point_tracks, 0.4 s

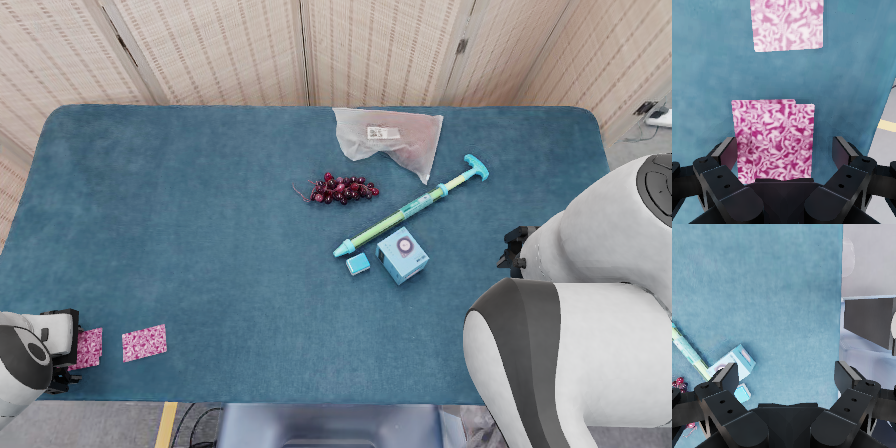R 236 100 557, 4 36 93, -3 93 -36, 85. L -516 259 814, 1 39 92, 20 90 -39, 85. Camera 864, -1 -39 -92
0: (548.2, 276.0, 0.445)
1: (504.6, 260.2, 0.576)
2: (513.9, 337.1, 0.538)
10: (35.2, 347.2, 0.703)
11: (75.2, 381.9, 0.793)
12: (77.6, 328.0, 0.834)

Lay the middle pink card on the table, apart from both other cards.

10: (35.3, 346.0, 0.704)
11: (75.1, 381.0, 0.794)
12: (77.6, 327.0, 0.835)
